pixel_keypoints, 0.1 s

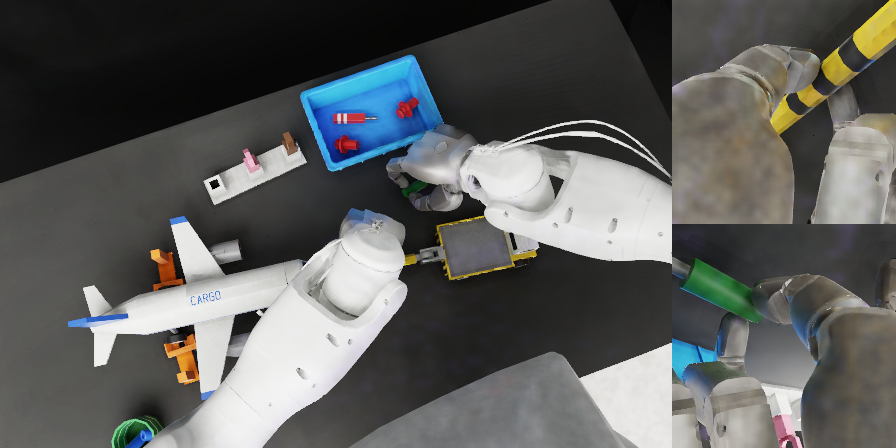R 111 -51 990, -18 32 93, 51 84 -19, 11, tips -38 -89 191, -36 -106 191, -19 -80 96, 0 -82 92, 20 -87 81. L 76 63 972, 5 48 87, -6 -87 49, 11, tips -39 91 191, -38 110 194, -17 78 100, 1 80 93, 21 83 84. Camera 998, 0 -20 -98

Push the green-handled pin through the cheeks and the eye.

R600391488565437484570453485l500500500 L551506500549551498551573502t500499500i500501500m500500500
